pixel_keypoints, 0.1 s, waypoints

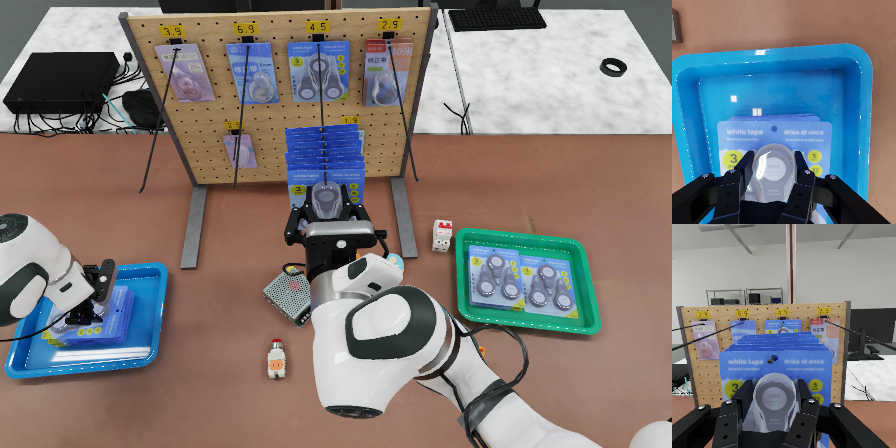R -16 -51 720, -6 -79 61, 100 -5 4, 53. L -543 195 990, -1 56 83, 2 83 -55, 47. Camera 1010, 0 -55 -84

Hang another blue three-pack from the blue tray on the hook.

R494555497465465495516461494 L234581456260625472263607451
